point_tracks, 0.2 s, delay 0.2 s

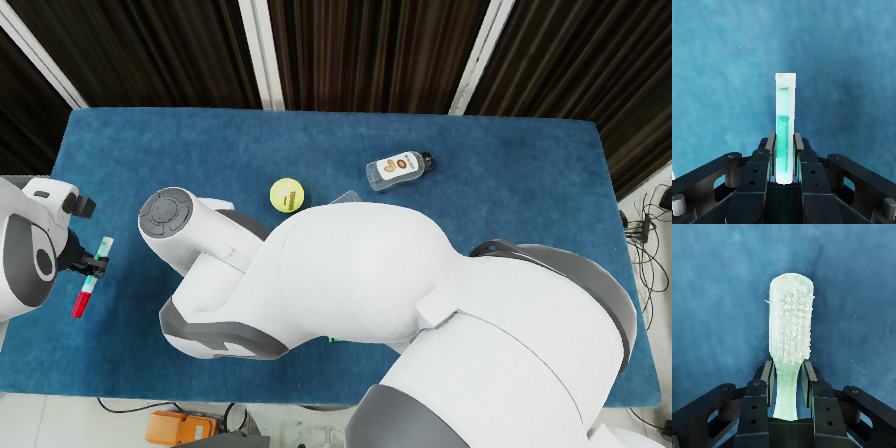R -206 103 865, 0 36 93, 99 14 -5, 24. L -423 79 802, 0 36 93, 98 19 -8, 14. Camera 873, 1 -36 -93
0: (209.1, 261.3, 0.753)
1: (213.8, 277.9, 0.867)
2: (237.0, 281.4, 0.864)
10: (51.1, 248.0, 0.690)
11: (100.2, 271.9, 0.801)
12: (81.5, 267.9, 0.804)

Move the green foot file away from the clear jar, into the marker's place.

0: (208.3, 261.1, 0.756)
1: (219.2, 278.6, 0.868)
2: (229.9, 280.2, 0.867)
10: (51.1, 248.0, 0.690)
11: (96.3, 271.1, 0.801)
12: (85.4, 268.8, 0.803)
